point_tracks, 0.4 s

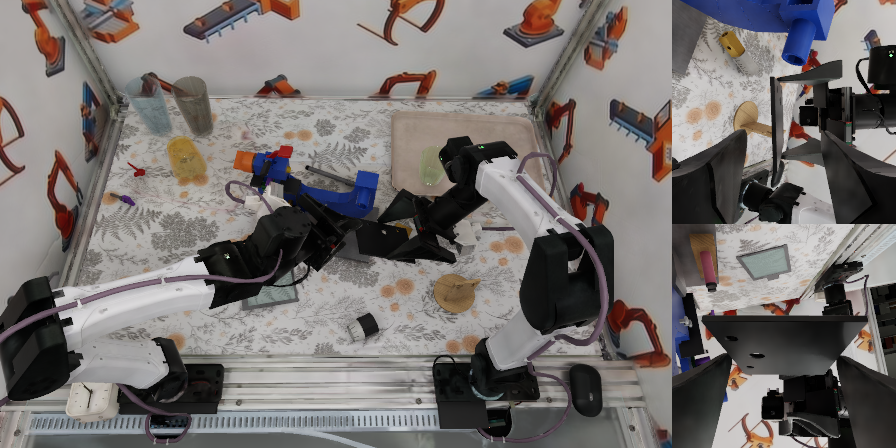R 104 26 874, -63 56 53, 12 75 -65, 86. L 16 15 833, 53 -40 74, 44 -62 -65, 59. Camera 954, 2 -49 -87
0: (438.7, 200.2, 0.810)
1: (385.9, 217.0, 0.909)
2: (396.9, 260.1, 0.840)
10: (306.2, 263.6, 0.744)
11: (355.2, 218.6, 0.807)
12: (335.4, 245.5, 0.859)

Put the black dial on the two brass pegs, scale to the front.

0: (436.6, 197.6, 0.802)
1: (383.9, 221.0, 0.886)
2: (390.9, 248.1, 0.845)
10: (306.2, 263.5, 0.744)
11: (355.2, 218.4, 0.807)
12: (335.3, 245.5, 0.859)
